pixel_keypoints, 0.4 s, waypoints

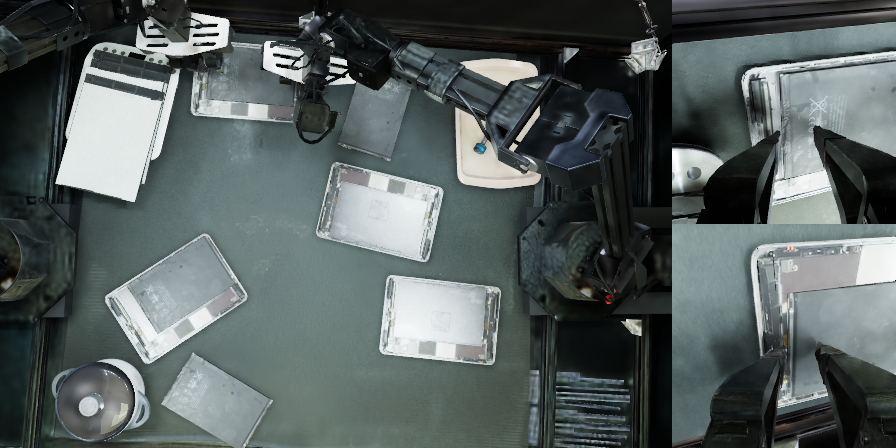R -74 -252 838, -34 4 94, -94 -6 -34, 20. L -215 -270 831, 20 8 98, 98 5 -20, 23. Camera 840, 6 -7 -100

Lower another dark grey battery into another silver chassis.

R479242476465282478445277478 L335218482382267486361268484
